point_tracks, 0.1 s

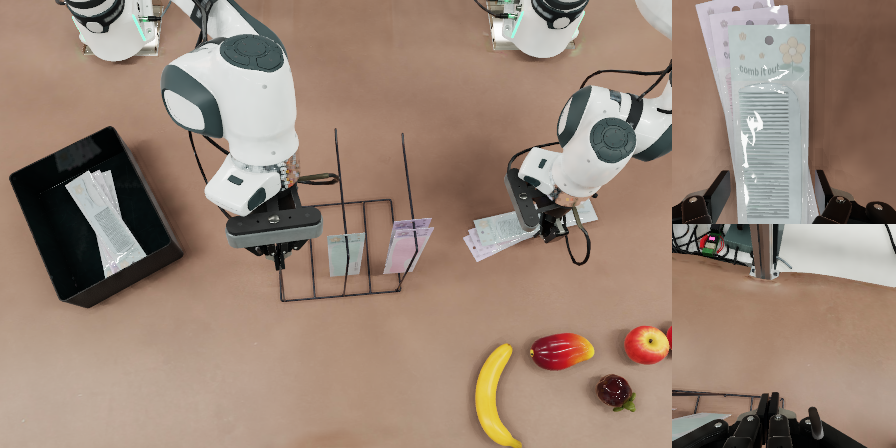R -90 58 799, 1 72 70, -98 14 -13, 5. L 429 -10 1097, 1 34 94, -23 -92 33, 73. Camera 1052, -1 -34 -94
0: (272.2, 204.6, 0.715)
1: (287.3, 259.6, 0.800)
2: (271.4, 261.9, 0.797)
10: (554.2, 198.2, 0.984)
11: (524.9, 200.3, 1.112)
12: (540.0, 239.1, 1.081)

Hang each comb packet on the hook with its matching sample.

0: (272.6, 204.8, 0.717)
1: (285.9, 259.2, 0.803)
2: (273.4, 261.0, 0.801)
10: (554.4, 197.5, 0.982)
11: (526.6, 204.0, 1.107)
12: (538.4, 234.2, 1.083)
